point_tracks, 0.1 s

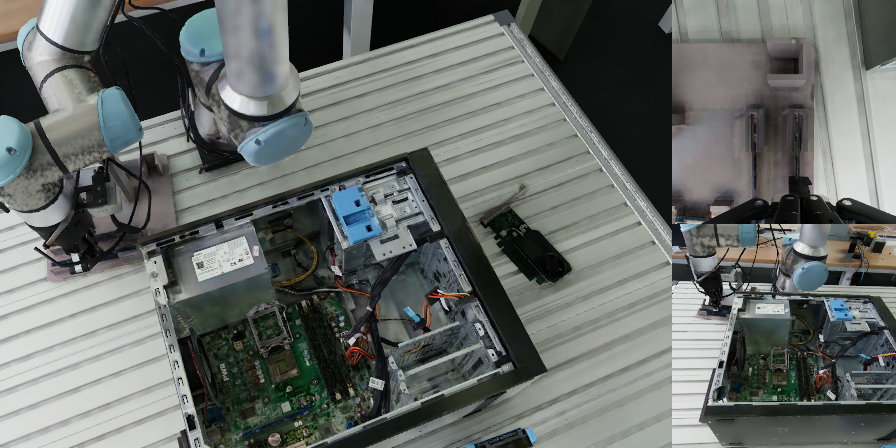R -389 51 935, 0 46 89, 24 86 -45, 2. Camera 887, 0 -46 -89
0: (65.2, 221.3, 0.828)
1: (95.7, 249.5, 0.940)
2: (96.5, 261.6, 0.930)

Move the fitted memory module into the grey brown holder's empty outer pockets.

0: (65.2, 221.3, 0.828)
1: (95.5, 245.6, 0.943)
2: (96.7, 265.6, 0.927)
